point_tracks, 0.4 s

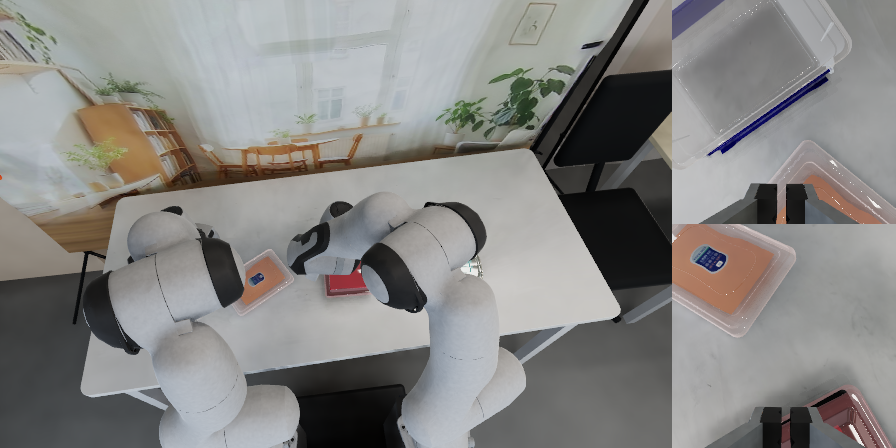R -48 103 1236, -23 48 85, 37 -76 53, 5. L -382 145 1181, 5 58 81, 24 -79 56, 5. Camera 1182, -2 -55 -83
0: (328.9, 240.2, 1.135)
1: (318.8, 260.8, 1.230)
2: (321.9, 254.3, 1.243)
10: (191.6, 251.8, 1.084)
11: (207.4, 269.8, 1.188)
12: (203.8, 277.1, 1.174)

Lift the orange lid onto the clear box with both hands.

0: (309.7, 256.3, 1.115)
1: (301.8, 274.0, 1.214)
2: (306.9, 267.6, 1.226)
10: (204.1, 240.0, 1.135)
11: (220.8, 260.1, 1.235)
12: (215.4, 266.7, 1.221)
